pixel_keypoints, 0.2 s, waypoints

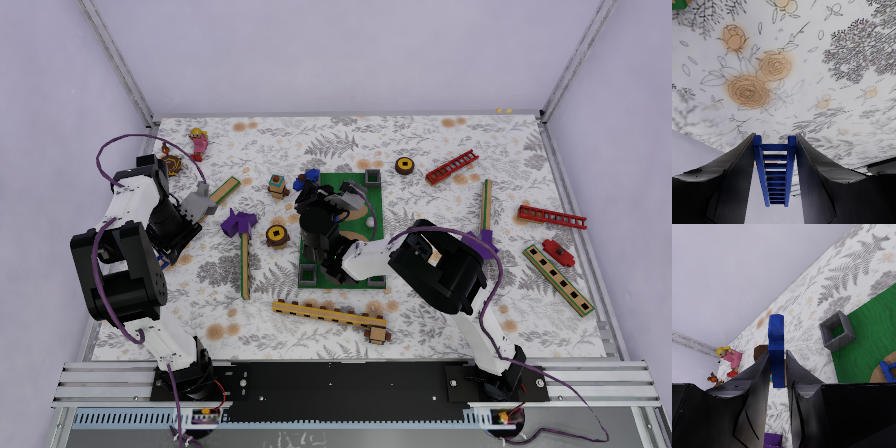R -56 -93 988, 5 -86 50, 69 40 61, 11. L -381 71 988, 1 51 86, 76 56 -33, 31. Camera 944, -1 -51 -86

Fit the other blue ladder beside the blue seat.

R472507500473437503479442497 L328502491348546497345536488
